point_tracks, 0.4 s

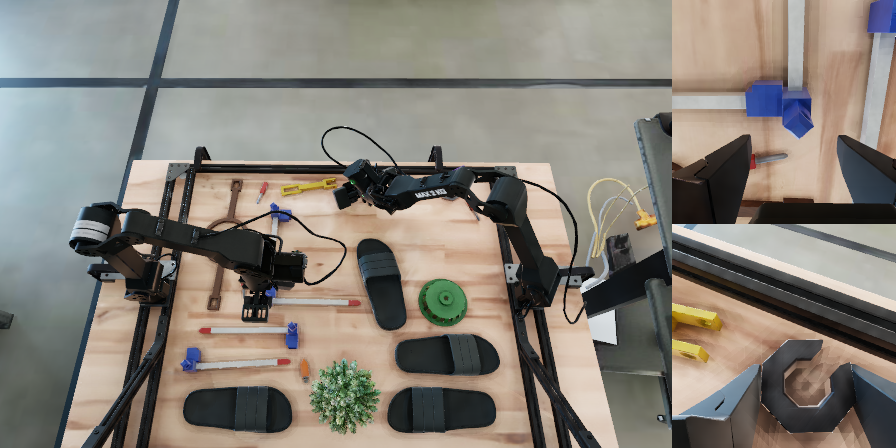R 60 -114 1207, -29 -27 92, 91 -38 18, 44. L -170 153 987, -3 43 90, -2 90 -43, 46. Camera 1054, 0 -43 -90
0: (373.1, 192.3, 1.097)
1: (347.0, 187.6, 1.201)
2: (367.4, 179.3, 1.212)
10: (255.0, 273.2, 0.879)
11: (261.0, 304.4, 0.973)
12: (263.7, 276.5, 1.002)

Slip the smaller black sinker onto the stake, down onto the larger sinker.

0: (374.6, 187.1, 1.072)
1: (355.0, 179.9, 1.180)
2: (361.5, 177.3, 1.183)
10: (255.1, 273.3, 0.879)
11: (261.1, 304.3, 0.973)
12: (263.8, 276.8, 1.002)
